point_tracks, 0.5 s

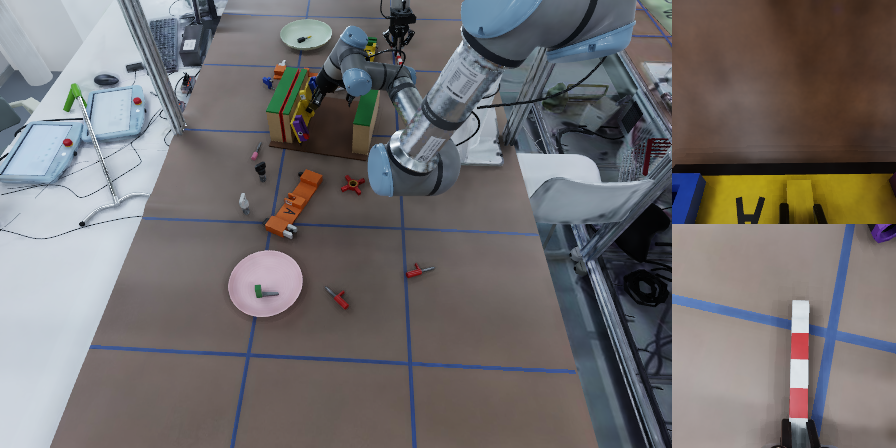R 259 -717 1738, 4 78 63, -99 12 -7, 14. L -87 -403 1431, -47 42 78, -21 80 -56, 21. Camera 1026, 0 -58 -82
0: (399.2, 21.8, 1.663)
1: (401.7, 52.5, 1.740)
2: (393.8, 53.2, 1.737)
10: (326.2, 83.2, 1.338)
11: (309.2, 111.0, 1.419)
12: (312.1, 103.4, 1.442)

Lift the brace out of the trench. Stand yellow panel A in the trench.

0: (399.2, 21.8, 1.663)
1: (400.1, 52.6, 1.739)
2: (395.4, 53.0, 1.738)
10: (326.2, 84.0, 1.340)
11: (310.0, 109.7, 1.428)
12: (311.4, 105.9, 1.439)
